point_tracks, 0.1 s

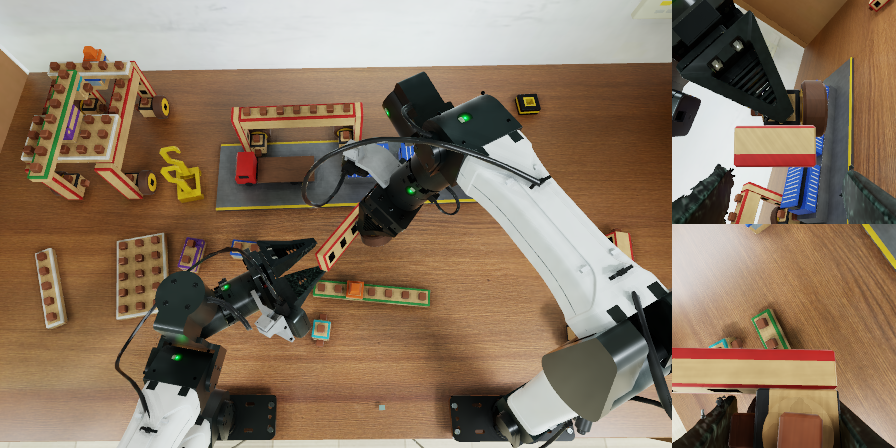R 54 -9 622, -44 40 80, 53 -60 59, 43. L -35 53 593, 87 -44 23, 22 76 61, 53. Camera 785, -1 -36 -93
0: (417.9, 180.5, 0.525)
1: (360.8, 230.9, 0.603)
2: (380.3, 206.7, 0.640)
10: (236.8, 299.1, 0.565)
11: (318.6, 276.9, 0.615)
12: (305.9, 241.5, 0.570)

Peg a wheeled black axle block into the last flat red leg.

0: (417.7, 180.4, 0.525)
1: (367.6, 222.3, 0.616)
2: (373.9, 214.6, 0.628)
10: (246.3, 294.3, 0.569)
11: (326.8, 273.1, 0.619)
12: (314.3, 236.7, 0.577)
